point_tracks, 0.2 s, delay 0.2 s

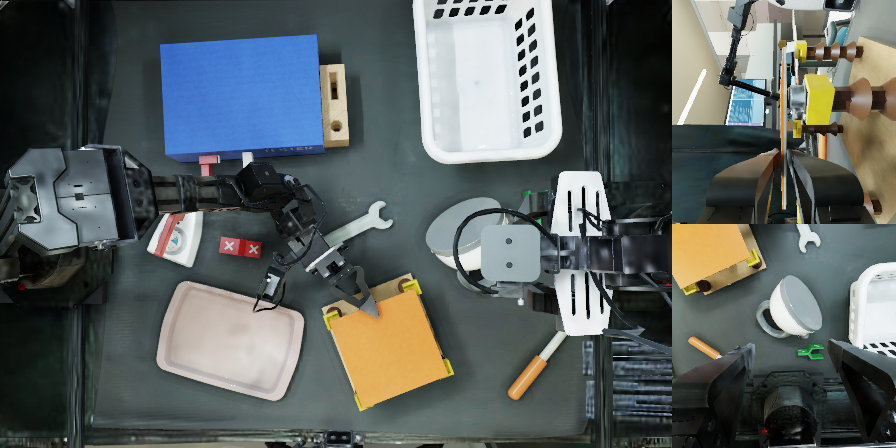R 209 30 576, -24 4 97, -1 -100 4, 64. L 53 126 746, 59 80 -5, 2 5 100, 4. Camera 857, -1 -4 -100
0: (603.7, 252.3, 0.459)
1: (524.7, 288.8, 0.574)
2: (523.0, 213.5, 0.577)
10: (323.7, 244.1, 0.752)
11: (372.4, 310.1, 0.758)
12: (373.2, 312.1, 0.734)

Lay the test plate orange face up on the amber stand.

0: (603.5, 252.6, 0.459)
1: (524.8, 288.9, 0.574)
2: (523.0, 213.7, 0.577)
10: (324.2, 243.5, 0.770)
11: (371.9, 307.9, 0.774)
12: (372.6, 309.5, 0.754)
